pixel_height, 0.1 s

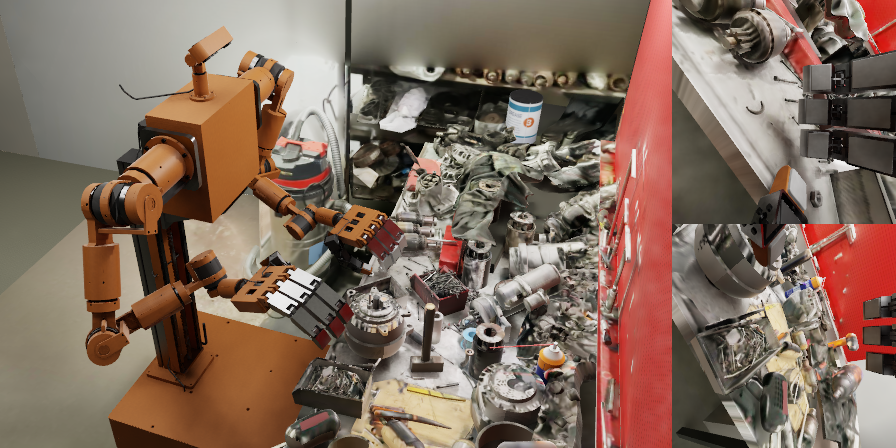R -40 1072 1202, 60 80 4, -3 -3 100, 114, tips -129 -32 146, -226 -161 109, -205 -195 105, -176 -220 91. L 122 1259 1608, 36 93 5, 93 -36 -4, 26, tips -134 67 122, -124 96 122, -99 122 122, -76 146 111. Camera 1281, 0 56 83, 100 0 0

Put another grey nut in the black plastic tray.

R319313209t500500500i501500501m501500501r500500500 L375268022499495501499t500500500i499501500m501499500r500500500
